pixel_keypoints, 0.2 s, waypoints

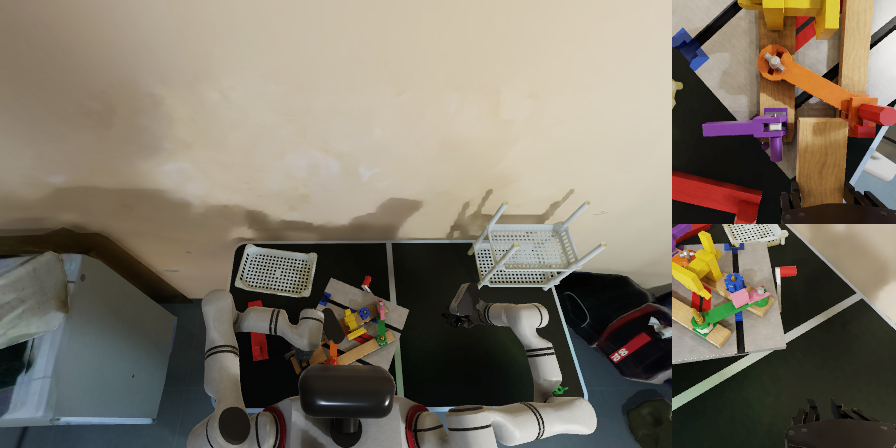R 355 280 1197, -32 19 93, 53 -77 34, 21. L -110 418 1137, -16 56 81, 45 78 -44, 52. Camera 1329, 0 -50 -87

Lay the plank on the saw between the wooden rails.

R636633500607641499615621501 L467691505466714513462700497
